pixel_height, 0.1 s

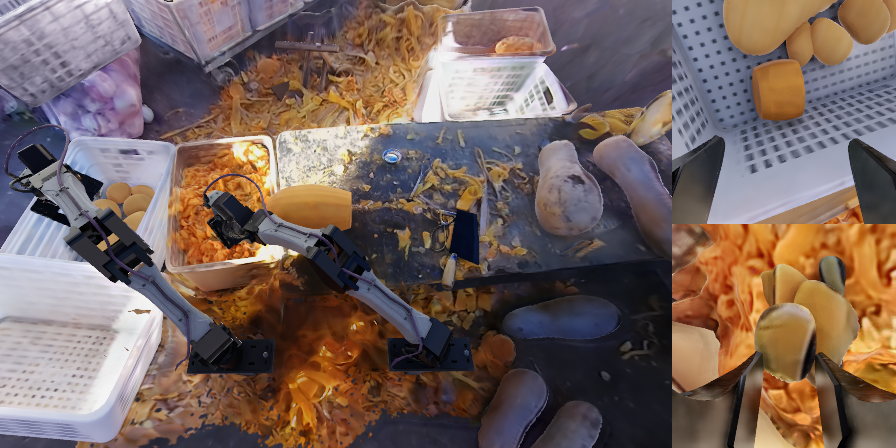R -331 960 496, -65 68 34, 59 17 79, 36. L -699 838 521, -53 81 25, 31 -9 95, 87. Camera 1193, 0 87 49, 100 0 0

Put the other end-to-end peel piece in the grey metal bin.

R227231228505507505494 L085209355500500500501
